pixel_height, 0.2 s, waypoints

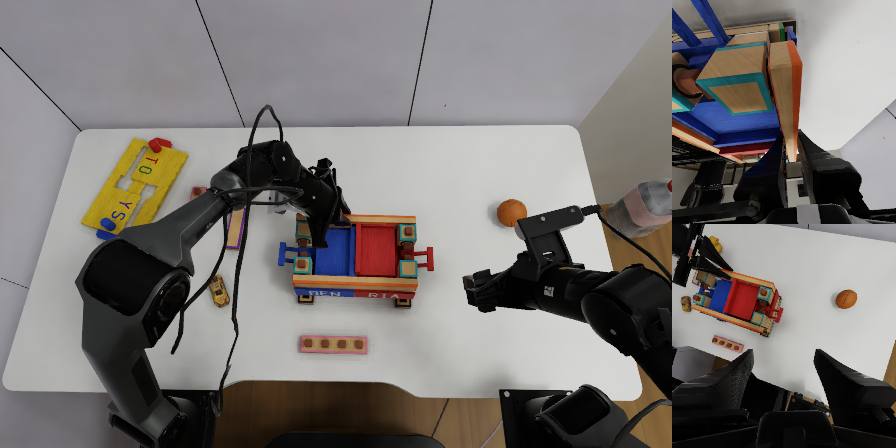R 211 615 181, -25 89 39, 95 15 26, 82. L -15 730 332, 49 87 -1, 4 -1 100, 16. Camera 854, -3 92 40, 100 4 0

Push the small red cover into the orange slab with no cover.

R496276239500500500499 L345216130500501500484
